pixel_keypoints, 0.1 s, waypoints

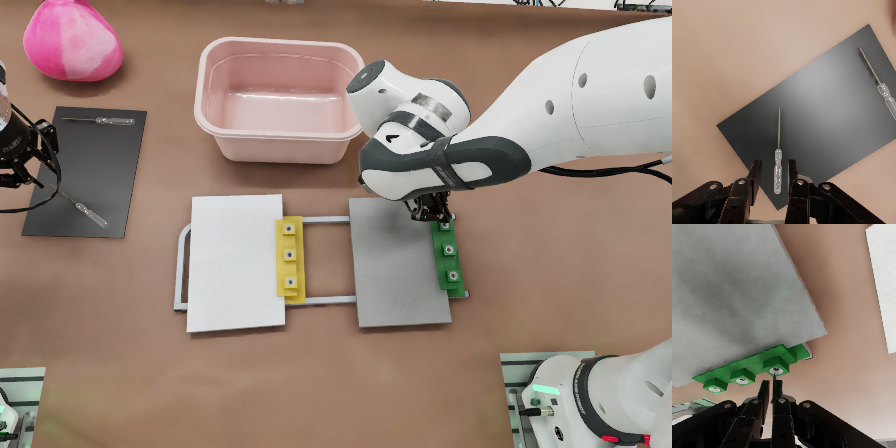R 216 -18 875, 49 57 66, 45 -81 36, 5. L -516 -87 782, -10 37 93, 56 -75 35, 27. Camera 859, 10 -37 -92

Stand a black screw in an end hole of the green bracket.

R587430507606494507610482504 L170371500222411501199443499
